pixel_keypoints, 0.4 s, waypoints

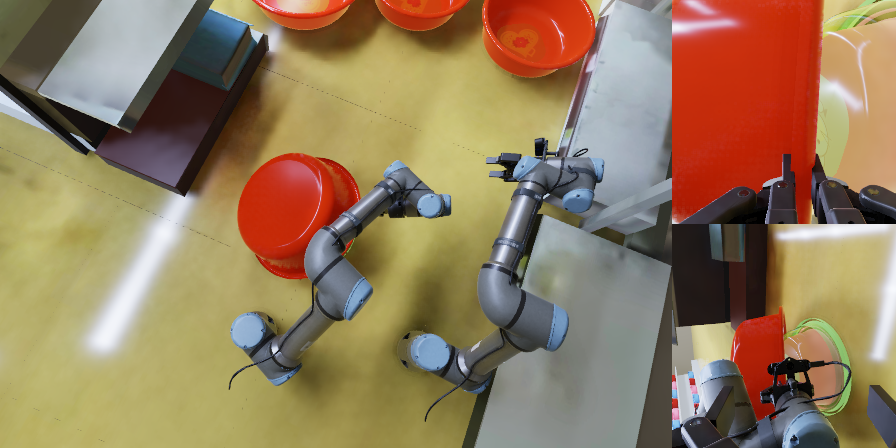R 494 -185 1390, -88 -10 47, 41 36 84, 87. L 78 -55 1521, -95 2 30, 30 28 91, 11. Camera 1676, 4 -27 -96

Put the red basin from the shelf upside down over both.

R690418500648403497652428503 L562494596533497592530495600
